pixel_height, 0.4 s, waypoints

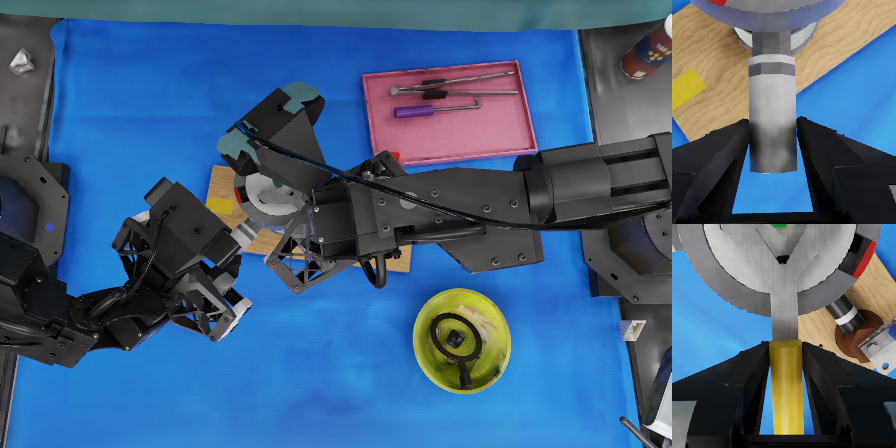R 3 485 103, -16 97 19, 72 -2 69, 16. L -115 537 79, 36 83 43, 75 2 -66, 24. Camera 668, 3 98 21, 100 -3 0

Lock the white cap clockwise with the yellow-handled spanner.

R315230186500517500484 L225253132500500500476
